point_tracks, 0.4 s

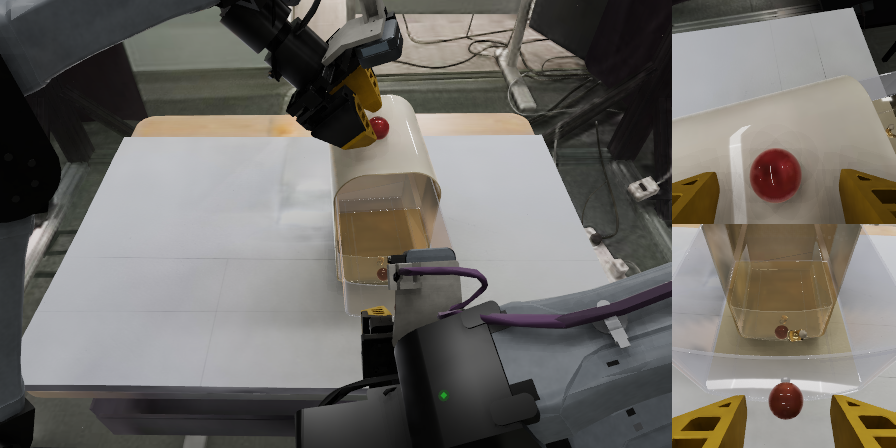R 71 92 478, -3 -34 94, 100 -6 1, 39. L 39 -122 548, 73 53 42, -16 74 -65, 57. Camera 559, -1 -67 -74
0: (432.2, 395.5, 0.365)
1: (377.2, 316.4, 0.478)
2: (435.0, 312.9, 0.479)
10: (289.6, 46.8, 0.497)
11: (365.7, 139.1, 0.523)
12: (373.3, 99.8, 0.573)

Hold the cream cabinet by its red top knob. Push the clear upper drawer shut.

0: (430.3, 393.8, 0.368)
1: (374.7, 313.5, 0.479)
2: (433.1, 310.4, 0.481)
10: (294.5, 55.1, 0.508)
11: (369.6, 145.0, 0.531)
12: (376.7, 106.5, 0.583)
